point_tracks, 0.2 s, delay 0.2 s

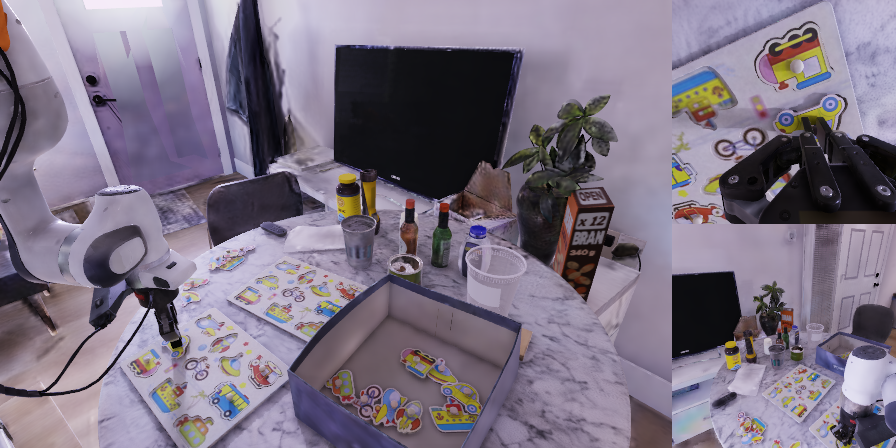R -337 244 796, 7 88 48, -41 -41 81, 12. Camera 599, -6 -88 -48
0: (159.4, 294.9, 0.739)
1: (176.3, 344.8, 0.783)
2: (175.3, 334.8, 0.809)

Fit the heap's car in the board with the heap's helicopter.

0: (162.3, 296.0, 0.747)
1: (178.5, 343.3, 0.796)
2: (177.6, 336.9, 0.813)
